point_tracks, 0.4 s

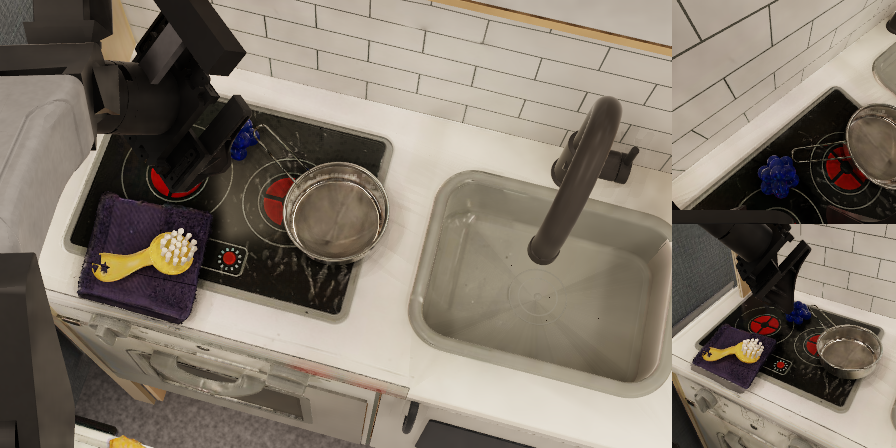R -126 -79 870, 56 -7 83, 56 77 -31, 69. Camera 916, 0 -36 -93
0: (98.8, 136.2, 0.771)
1: (174.2, 101.9, 0.884)
2: (224.1, 174.3, 0.856)

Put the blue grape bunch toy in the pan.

0: (99.7, 131.1, 0.777)
1: (173.9, 96.7, 0.891)
2: (224.4, 167.6, 0.863)
